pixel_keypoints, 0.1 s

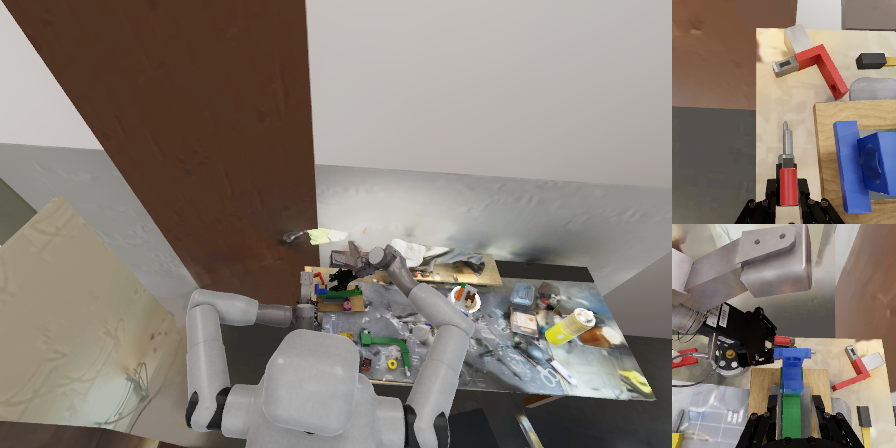R -15 245 1198, -71 48 53, -3 -76 65, 32. L -117 333 1263, -1 5 100, 100 3 0, 19. Camera 1193, 2 -65 -76

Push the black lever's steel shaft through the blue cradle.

R518573500496601497496580503 L470624490475614491470614491
